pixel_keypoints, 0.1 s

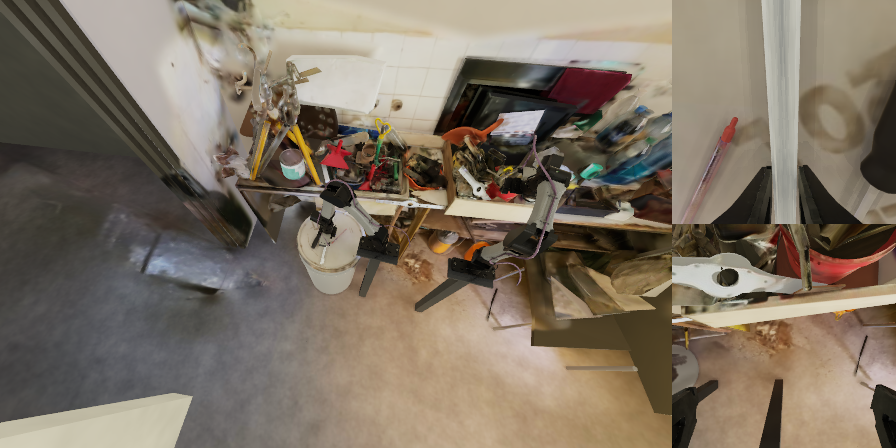R 780 -142 1060, 12 6 99, 97 22 -13, 90. L -50 80 1477, -2 50 87, -98 -19 8, 14. Camera 1149, 0 -51 -86

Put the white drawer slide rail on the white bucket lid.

R694443500 L492505502490520501493520502
